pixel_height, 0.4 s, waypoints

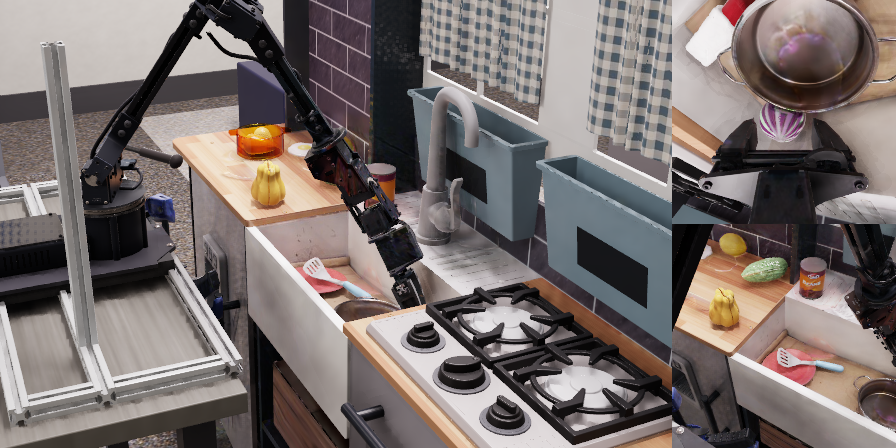R 97 585 1077, 43 84 -32, 14 29 95, 53. Camera 697, 0 41 91, 100 0 0

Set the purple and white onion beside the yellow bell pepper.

R421324085500500501501
